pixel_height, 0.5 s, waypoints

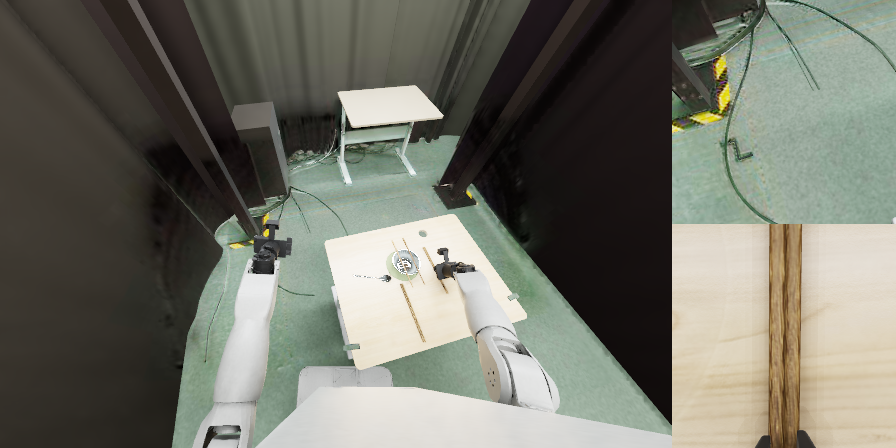R 501 982 420, -11 87 48, 98 0 22, 10. L -234 725 432, -9 61 79, 99 15 0, 89. Base. Camera 999, 0 82 57, 100 -1 0

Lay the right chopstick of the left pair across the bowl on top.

R436268015500500500520 L276239274500500500499 B500500500
